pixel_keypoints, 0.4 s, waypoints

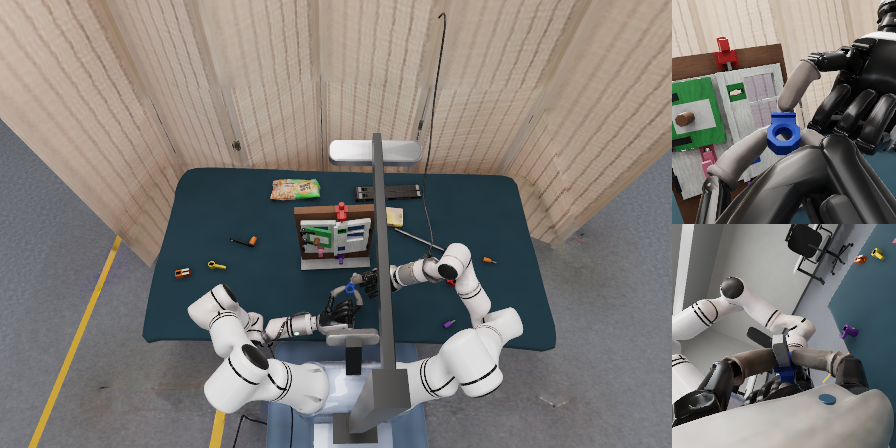R 47 167 1099, -98 16 -9, -7 10 99, 13, tips 14 97 112, 5 114 148, -8 78 94, -25 82 77, -43 76 77. L 39 193 1100, 33 -89 32, 94 35 2, 24, tips 19 95 117, 44 116 141, 34 75 79, 51 74 70, 61 80 51. Camera 1255, 0 -51 -86

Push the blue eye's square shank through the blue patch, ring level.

R560573501522584497519583505t500500500l500500500 L500658500516600499510596500
